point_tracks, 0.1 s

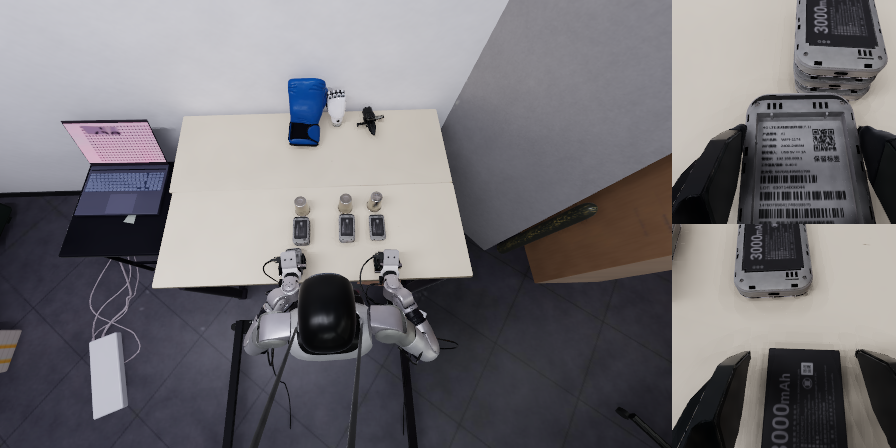R 184 117 997, 0 -55 84, 100 1 0, 61. L -158 121 983, -7 -55 83, 100 -10 2, 63. Camera 1006, 0 -35 -94
0: (390.3, 278.0, 0.897)
1: (374.2, 255.0, 0.997)
2: (395.8, 255.2, 0.997)
10: (291.1, 280.2, 0.883)
11: (304.5, 255.4, 0.984)
12: (282.2, 257.7, 0.982)

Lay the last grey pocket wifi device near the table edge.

0: (390.2, 278.3, 0.896)
1: (374.0, 255.3, 0.996)
2: (395.5, 255.4, 0.996)
10: (313.1, 281.0, 0.884)
11: (323.8, 256.7, 0.984)
12: (304.5, 257.7, 0.983)
